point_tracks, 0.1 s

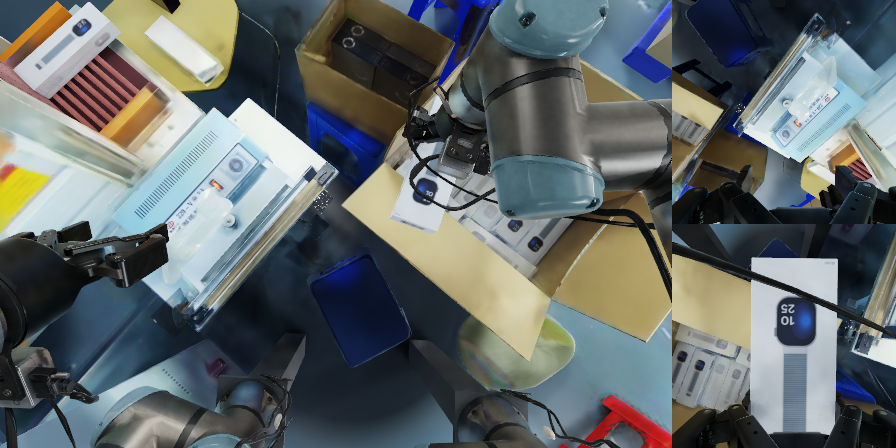R 178 -124 554, 3 14 99, -93 -35 7, 77. L -246 8 374, 4 -32 95, -100 -3 3, 88. Camera 780, -2 -14 -99
0: (463.4, 121.6, 0.435)
1: (464.8, 162.4, 0.551)
2: (411.4, 143.7, 0.558)
10: (29.7, 280.3, 0.260)
11: (82.5, 228.8, 0.376)
12: (172.0, 232.1, 0.372)

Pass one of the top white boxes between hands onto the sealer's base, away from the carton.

0: (462.8, 121.4, 0.431)
1: (459.9, 160.7, 0.547)
2: (414.8, 144.9, 0.553)
